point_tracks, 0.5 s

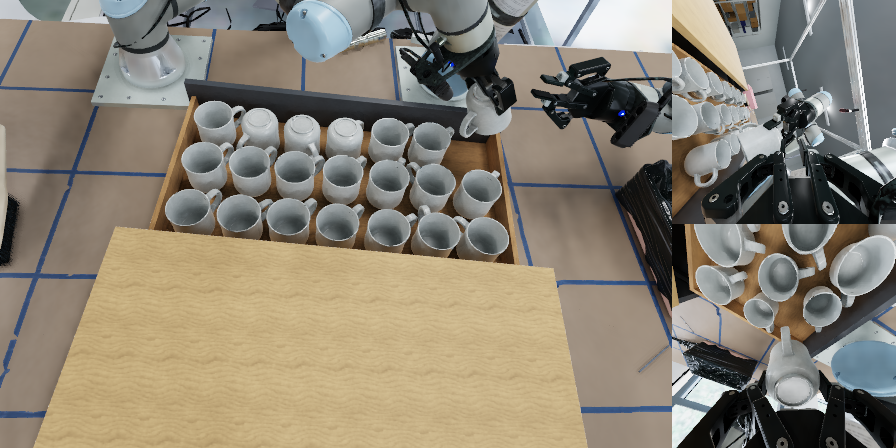R 276 -227 794, 46 33 82, -47 -70 54, 75. L 363 -239 762, -96 -9 -26, 25 -68 -69, 26. Camera 795, 7 -49 -87
0: (474.4, 56.7, 0.695)
1: (505.5, 113.6, 0.769)
2: (471.0, 85.4, 0.820)
10: (598.7, 98.8, 0.794)
11: (551.4, 75.2, 0.747)
12: (536.1, 98.8, 0.778)

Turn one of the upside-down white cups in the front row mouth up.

0: (452.0, 63.2, 0.697)
1: (498.2, 100.0, 0.760)
2: (476.6, 88.7, 0.797)
10: (597.0, 96.5, 0.796)
11: (550.1, 72.6, 0.748)
12: (534.7, 96.1, 0.780)
